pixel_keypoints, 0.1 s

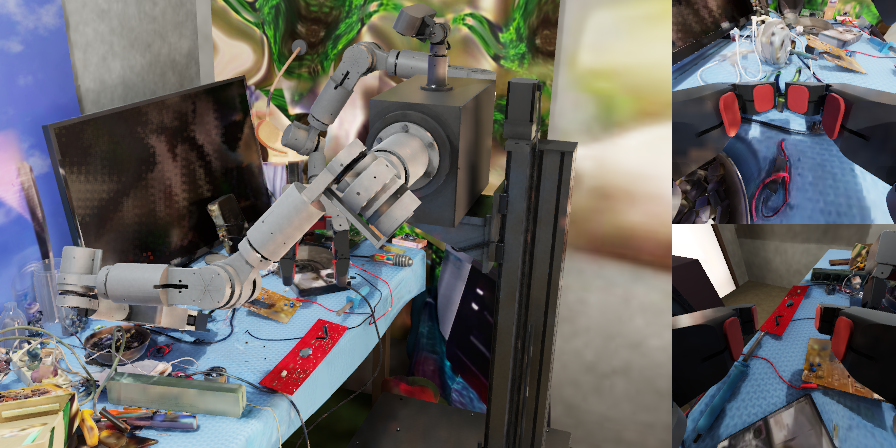R -49 124 1872, 0 74 -67, -100 0 0, 106. L -340 227 1849, 30 19 93, 94 12 -32, 2. Camera 866, 0 -94 -34

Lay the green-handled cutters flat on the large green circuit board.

R480521500505579500455578500 L328636496356643497350641496
